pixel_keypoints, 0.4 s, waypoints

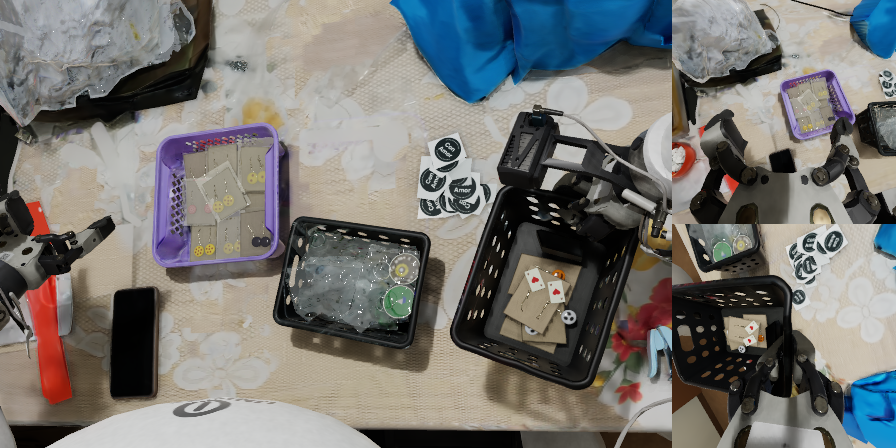R 248 -14 714, -25 22 94, 40 -86 30, 3. L -328 -17 821, 37 -66 65, 92 17 -35, 120. Camera 877, -30 -22 -93

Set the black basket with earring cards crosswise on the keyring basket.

R628411550581478541585457540
